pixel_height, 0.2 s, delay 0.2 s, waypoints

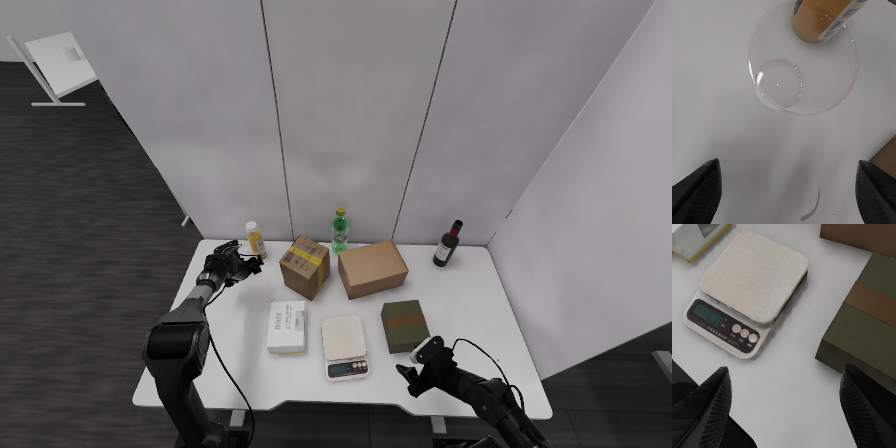R 193 770 223, -48 72 50, 77 7 64, 60. L -290 840 516, 5 91 41, 90 -22 37, 73. Camera 956, 1 75 66, 100 -1 0

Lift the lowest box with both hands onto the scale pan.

R383347166499476493499 L250283115488475479487
